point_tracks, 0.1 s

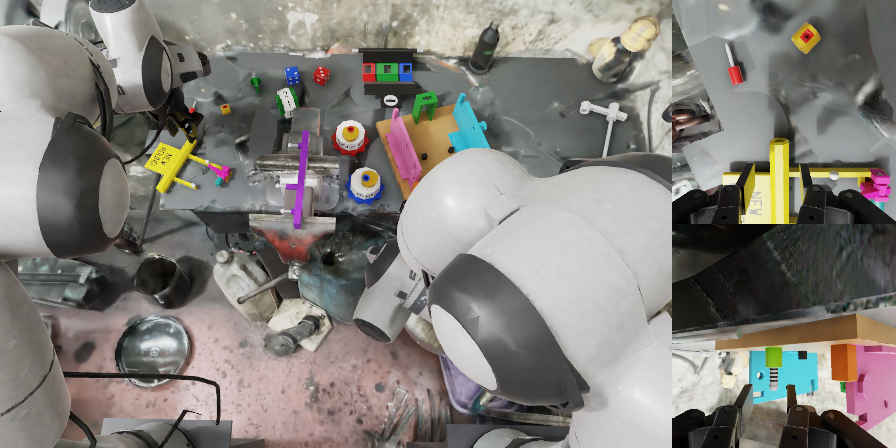R 224 -57 960, 48 -66 59, -87 -47 18, 32. L -329 -195 1017, 0 39 92, 92 36 -15, 41. Camera 922, 1 -39 -92
0: (424.8, 235.6, 0.890)
1: (458.1, 201.7, 0.955)
2: (434.9, 190.1, 0.965)
10: (164.3, 98.0, 0.907)
11: (195.4, 138.3, 1.013)
12: (170.6, 128.8, 1.022)

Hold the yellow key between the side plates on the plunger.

0: (424.8, 235.8, 0.883)
1: (458.3, 201.5, 0.948)
2: (434.9, 190.3, 0.958)
10: (164.3, 98.0, 0.907)
11: (195.2, 138.2, 1.012)
12: (170.7, 128.8, 1.022)
